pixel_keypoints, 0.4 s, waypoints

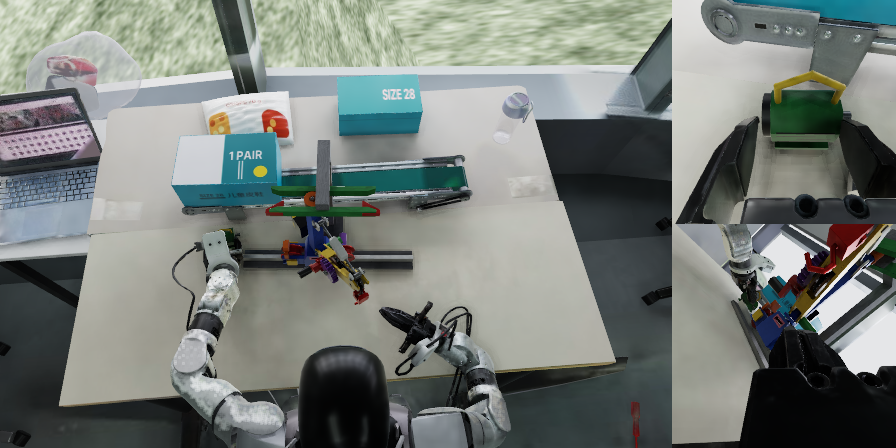R 103 181 994, -88 -48 4, 41 -78 -47, 0. L -264 43 1128, -21 -52 83, 97 -22 10, 54. Camera 1063, -2 -45 -90

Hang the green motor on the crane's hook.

R600671500547634500551624500 L389591455402539457387541462
